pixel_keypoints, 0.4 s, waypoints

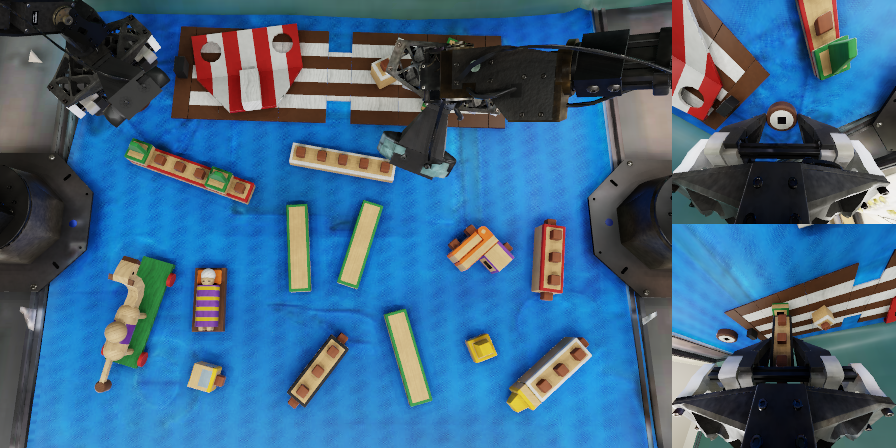R 152 -205 652, 14 -28 95, -93 -37 3, 31. L -318 -204 715, 0 18 98, -70 71 -13, 51. Camera 678, 0 -20 -98

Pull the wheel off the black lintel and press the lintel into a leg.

R614279499613286500601278498 L255244504273336500314284505
